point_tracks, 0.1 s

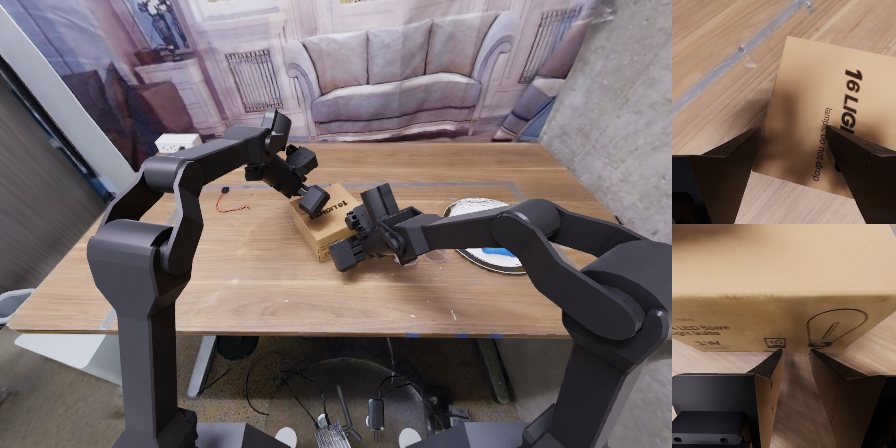R 56 52 657, -31 13 94, 87 -37 33, 25. L -71 -62 667, 38 31 87, 71 51 -49, 61. Camera 542, -1 -69 -73
0: (381.1, 241.6, 0.544)
1: (350.8, 248.6, 0.650)
2: (366.0, 241.5, 0.665)
10: (281.2, 177.0, 0.562)
11: (318.8, 206.9, 0.647)
12: (297.4, 191.9, 0.686)

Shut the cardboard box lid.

0: (380.3, 241.0, 0.546)
1: (349.9, 247.3, 0.652)
2: (365.4, 240.1, 0.667)
10: (282.3, 178.7, 0.565)
11: (319.0, 209.1, 0.650)
12: (297.8, 194.3, 0.690)
